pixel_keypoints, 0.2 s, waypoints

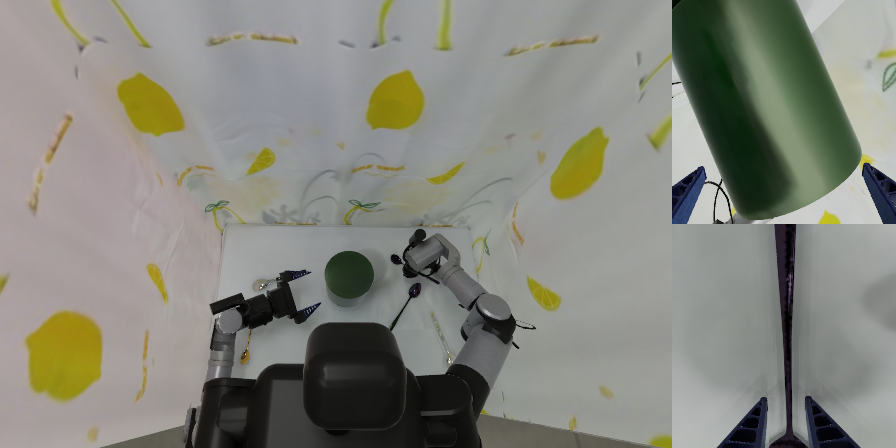R 275 158 1339, 6 29 95, -49 84 -22, 26. L -74 209 1156, 83 -27 49, -30 -95 -2, 103. Camera 1299, 1 -41 -91

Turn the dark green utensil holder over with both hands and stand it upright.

R578549475577550478570570476 L443615510471569515484623496
